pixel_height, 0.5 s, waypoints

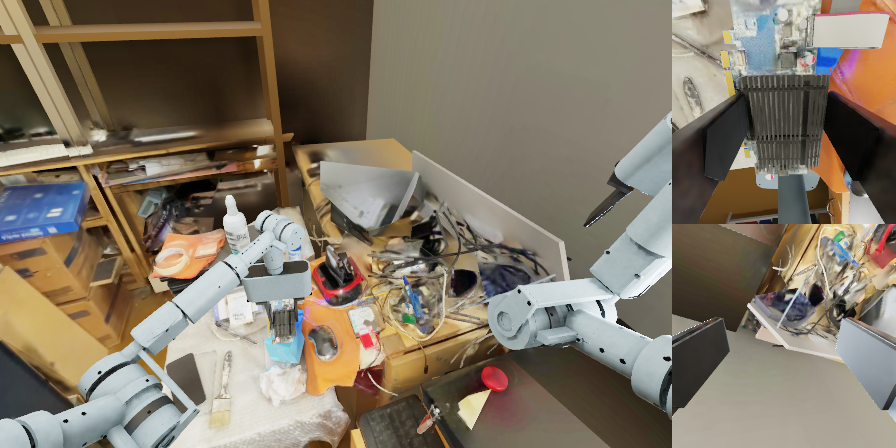R 425 287 367, 4 92 39, -75 -24 62, 88. L -137 691 537, 2 100 2, 99 -2 13, 58. Base. Camera 835, 0 59 81, 100 0 0

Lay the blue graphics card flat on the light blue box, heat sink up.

R629235548500500500500 L285318134500500500494 B500500500
